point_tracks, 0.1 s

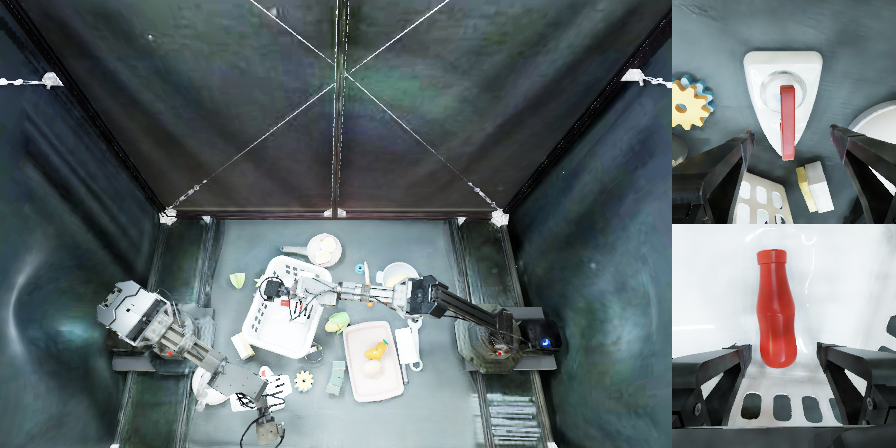R -100 254 1241, -8 39 92, 18 -90 39, 54. L -196 456 1069, -7 46 89, -95 24 -20, 59. Camera 1247, 2 -45 -89
0: (304.9, 295.9, 1.131)
1: (302.0, 315.8, 1.226)
2: (306.9, 292.8, 1.256)
10: (259.4, 387.7, 0.963)
11: (249.5, 396.2, 1.061)
12: (278.2, 386.9, 1.077)

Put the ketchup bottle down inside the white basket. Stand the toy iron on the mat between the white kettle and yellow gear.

0: (308.3, 287.2, 1.050)
1: (301.4, 308.4, 1.145)
2: (309.1, 284.6, 1.175)
10: (260.6, 380.9, 0.916)
11: (251.9, 394.1, 1.011)
12: (280.9, 379.4, 1.031)
